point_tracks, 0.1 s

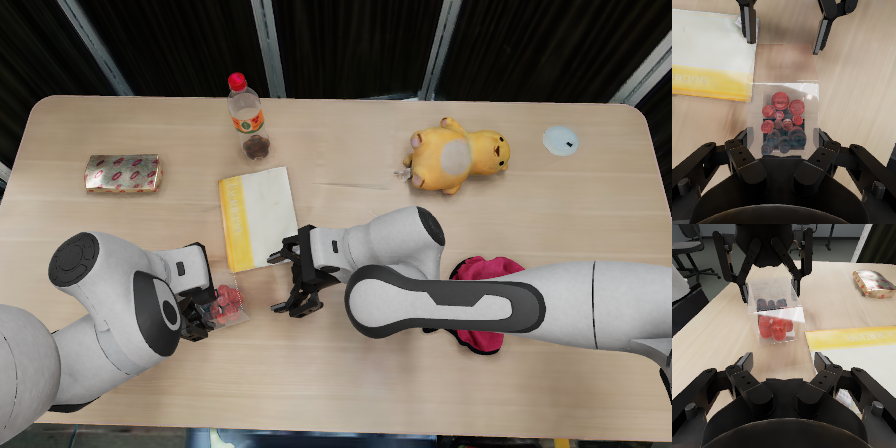R -115 112 883, -80 33 51, -14 -91 39, 85. L -237 142 854, 21 31 93, 30 88 -36, 80. Camera 904, -1 -38 -93
0: (324.7, 265.3, 0.822)
1: (276.6, 311.7, 0.863)
2: (271.9, 257.5, 0.903)
10: (168.7, 290.8, 0.742)
11: (209.8, 329.7, 0.836)
12: (198.9, 277.2, 0.872)

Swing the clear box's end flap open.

0: (323.3, 250.8, 0.775)
1: (271.7, 299.6, 0.816)
2: (267.2, 242.6, 0.855)
10: (170.1, 292.1, 0.742)
11: (208.5, 320.2, 0.843)
12: (202.4, 288.5, 0.864)
